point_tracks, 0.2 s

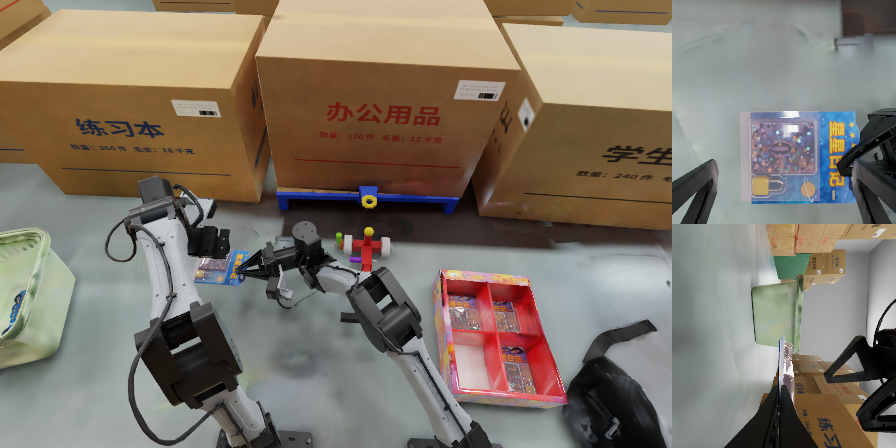R -234 117 833, -95 24 -19, 0 -62 -79, 2. L -304 53 789, 2 23 97, 100 7 -4, 93. Camera 863, 1 -62 -79
0: (288.8, 258.6, 0.856)
1: (242.4, 273.3, 0.842)
2: (240.5, 268.8, 0.824)
10: (182.9, 236.9, 0.673)
11: (230.4, 248.4, 0.787)
12: (183.2, 245.0, 0.792)

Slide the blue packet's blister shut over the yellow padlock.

0: (288.8, 258.6, 0.856)
1: (242.2, 273.0, 0.841)
2: (240.5, 268.9, 0.825)
10: (183.7, 239.9, 0.687)
11: (229.6, 249.3, 0.804)
12: (182.4, 245.2, 0.806)
